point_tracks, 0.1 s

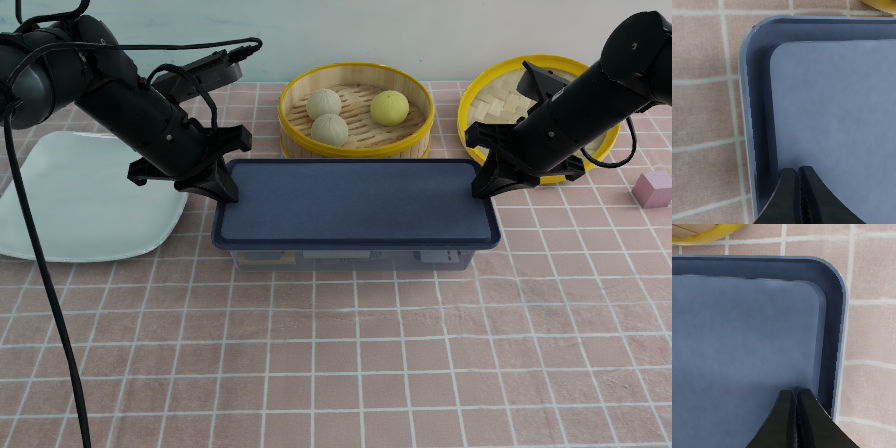R 170 -45 649, -43 44 79, 90 22 37, 0. L -125 -39 642, 42 44 79, 91 -22 -36, 0. Camera 526, 0 -69 -73
0: (561.1, 125.5, 0.554)
1: (476.1, 183.2, 0.645)
2: (490.1, 187.5, 0.652)
10: (155.3, 128.9, 0.548)
11: (233.9, 187.4, 0.639)
12: (219.3, 191.6, 0.646)

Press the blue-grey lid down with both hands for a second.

0: (557.7, 128.6, 0.553)
1: (474.0, 189.2, 0.642)
2: (488.1, 193.5, 0.649)
10: (156.3, 130.6, 0.548)
11: (233.9, 191.4, 0.638)
12: (219.2, 195.6, 0.645)
